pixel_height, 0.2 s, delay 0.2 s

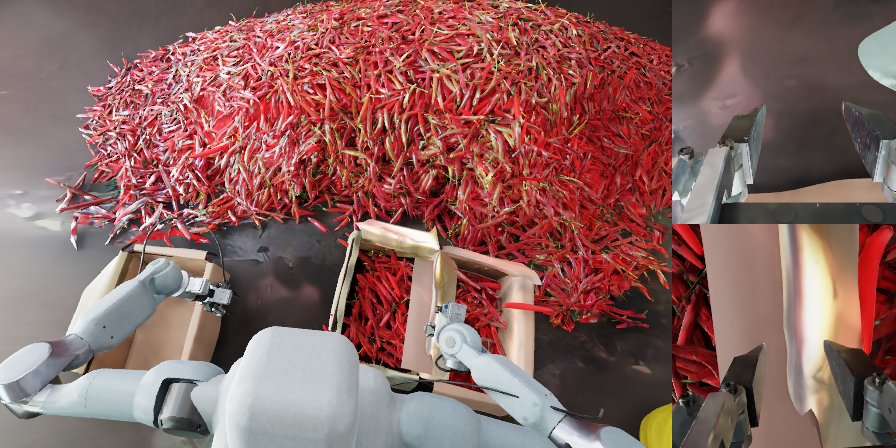R 331 1245 192, 6 96 26, 97 0 -23, 39. L -306 1290 272, 48 87 -6, -16 2 -99, 51. Camera 1537, 2 92 40, 100 -2 0

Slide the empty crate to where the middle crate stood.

R434329291500500500501 L199312242499499502526
